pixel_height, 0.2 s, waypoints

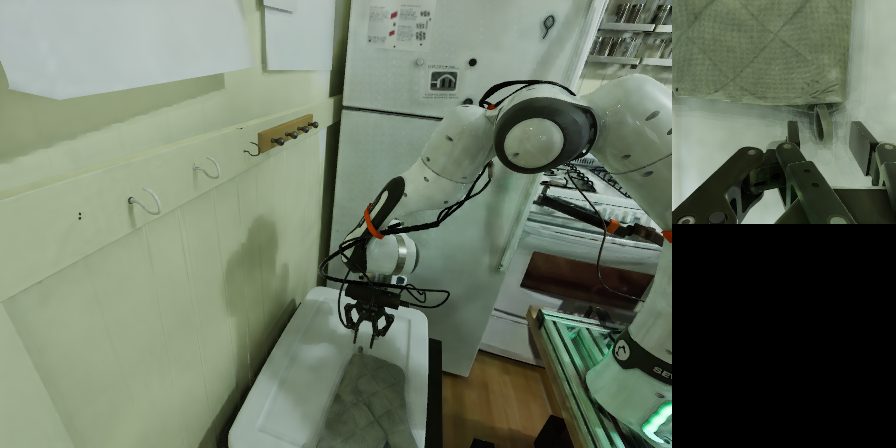R 131 690 649, -9 94 -33, -95 2 31, 42. Camera 871, 4 46 89, 100 -8 0

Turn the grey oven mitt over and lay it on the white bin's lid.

R362345167500498501501
